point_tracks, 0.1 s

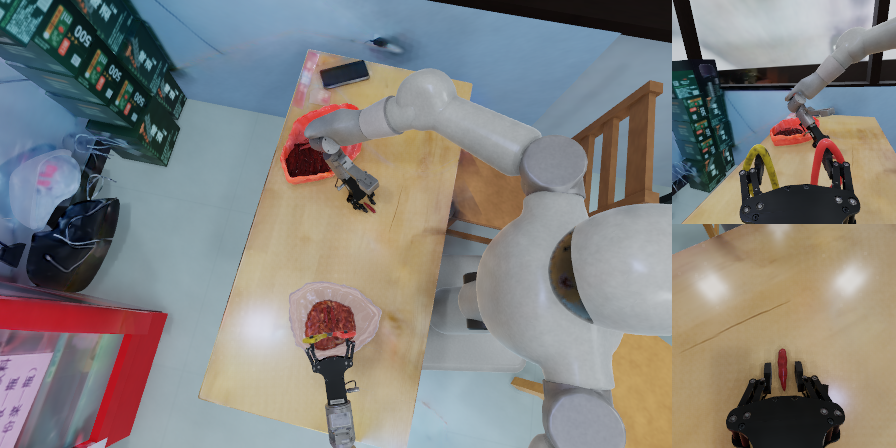R 99 -61 1213, 52 65 55, -69 70 -18, 28. L -15 259 869, -14 -98 16, 99 -14 3, 70. Camera 1172, 0 -26 -97
0: (348.5, 176.8, 1.146)
1: (372.8, 199.2, 1.217)
2: (362.4, 209.8, 1.208)
10: (337.0, 395.7, 0.849)
11: (349.2, 336.6, 0.870)
12: (309.4, 342.6, 0.867)

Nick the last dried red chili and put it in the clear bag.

0: (348.3, 176.3, 1.147)
1: (370.4, 201.3, 1.215)
2: (364.4, 207.3, 1.210)
10: (337.0, 395.7, 0.849)
11: (349.3, 336.6, 0.870)
12: (309.2, 342.6, 0.867)
